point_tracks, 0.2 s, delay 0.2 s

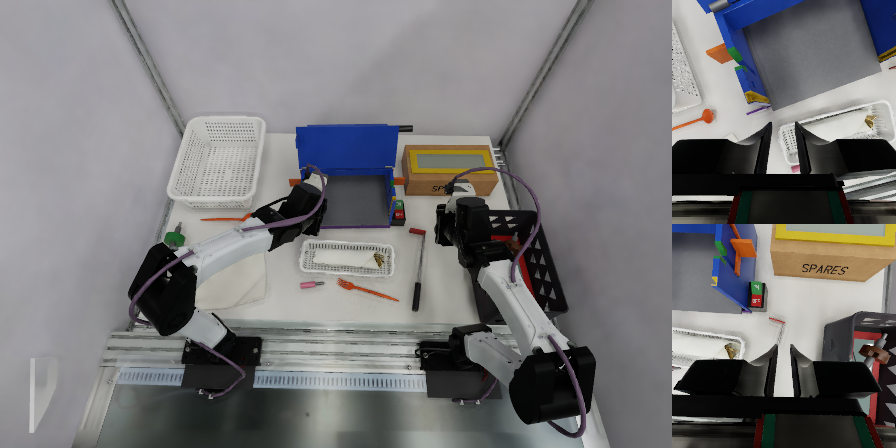R 279 9 929, -6 -37 93, 100 -7 4, 18. L -70 -12 971, 21 -26 94, 95 30 -13, 34. Camera 960, 0 -51 -86
0: (458.4, 246.8, 0.818)
1: (434.1, 227.8, 0.929)
2: (448.2, 226.8, 0.930)
10: (297.1, 231.6, 0.858)
11: (319.8, 222.5, 0.967)
12: (301.7, 216.8, 0.974)

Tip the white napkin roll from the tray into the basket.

0: (458.6, 250.5, 0.823)
1: (432.1, 234.0, 0.935)
2: (445.4, 232.1, 0.938)
10: (295.8, 240.6, 0.851)
11: (324.0, 239.8, 0.955)
12: (308.9, 228.8, 0.969)
